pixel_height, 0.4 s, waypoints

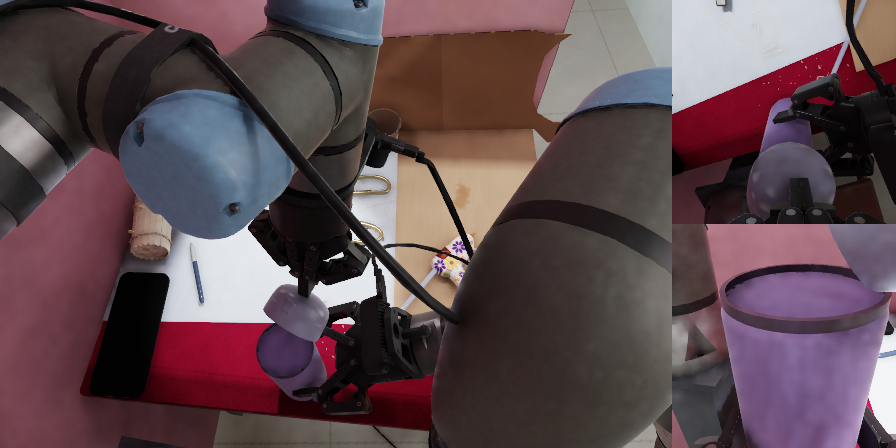R -101 661 146, -93 38 -3, -3 0 100, 72. L -68 488 196, -14 97 -22, 91 4 -41, 0. Camera 753, -7 87 48, 100 7 0

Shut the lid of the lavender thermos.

R299365092500500500459 L297298266500500501501
